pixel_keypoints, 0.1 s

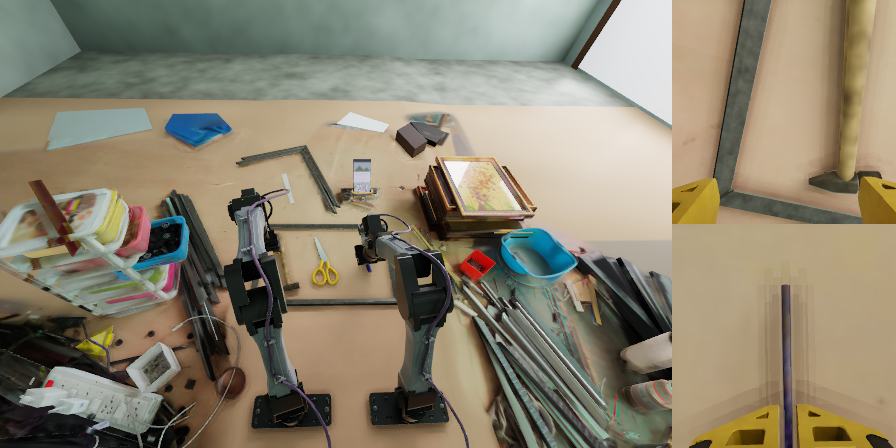R 110 123 984, -9 29 95, 99 -10 13, 3. L -232 96 860, -7 57 82, 96 -19 21, 58. Camera 850, 3 -65 -76

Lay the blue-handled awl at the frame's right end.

R537542507527551507530551506 L422515500442541501414549499
